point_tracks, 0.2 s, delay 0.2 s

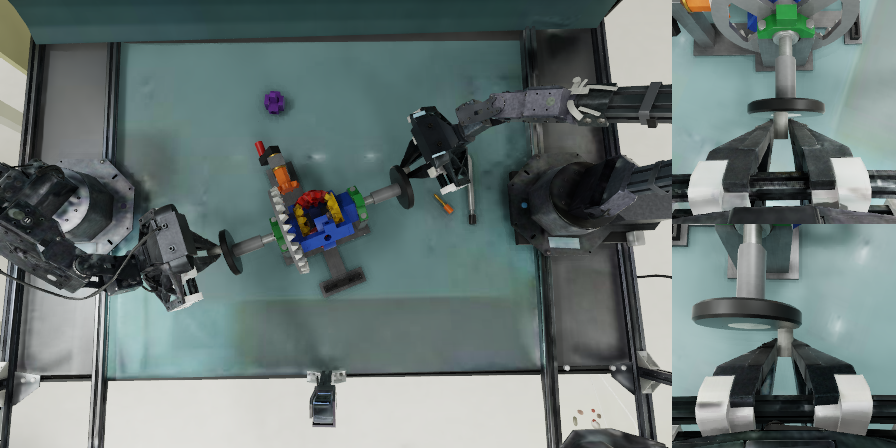R 134 -102 750, -57 35 74, -39 -91 13, 12. L -208 47 670, 55 -7 83, 37 91 -17, 12. Camera 797, 2 -16 -99
0: (458.2, 137.2, 0.662)
1: (410.6, 177.5, 0.748)
2: (403.6, 162.4, 0.752)
10: (144.1, 262.9, 0.570)
11: (214.9, 261.0, 0.667)
12: (208.9, 243.4, 0.672)

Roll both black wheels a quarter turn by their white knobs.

0: (458.2, 137.2, 0.662)
1: (410.4, 177.1, 0.748)
2: (403.8, 162.8, 0.752)
10: (146.7, 254.6, 0.584)
11: (214.5, 251.5, 0.683)
12: (208.8, 236.0, 0.687)
